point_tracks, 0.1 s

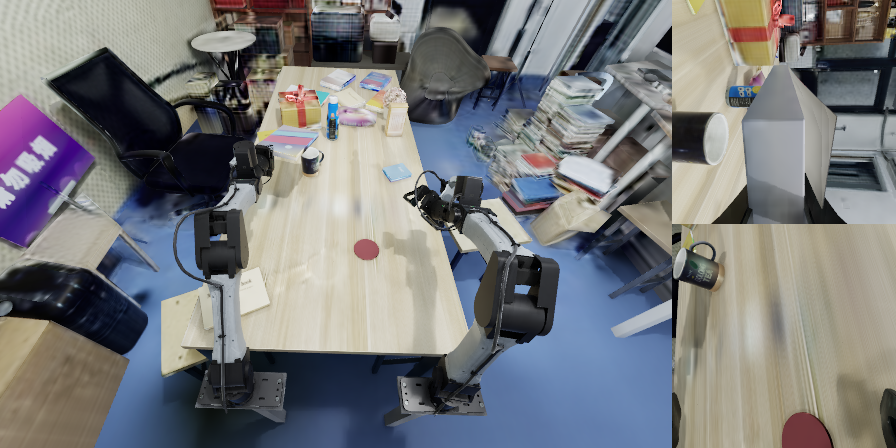R 253 -58 860, -45 -20 87, 69 55 48, 98. L -229 -257 951, 18 -65 74, 7 -74 -67, 18. Camera 802, 3 -64 -77
0: (446.6, 211.7, 0.756)
1: (405.7, 194.3, 0.832)
2: (426.1, 216.2, 0.888)
10: (256.8, 167.3, 0.862)
11: (269.7, 145.0, 0.938)
12: (270.7, 155.0, 0.963)

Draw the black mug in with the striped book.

0: (446.6, 211.7, 0.755)
1: (405.6, 194.3, 0.832)
2: (426.0, 216.2, 0.888)
10: (268.9, 166.4, 0.887)
11: (277.9, 147.5, 0.971)
12: (278.4, 152.7, 0.984)
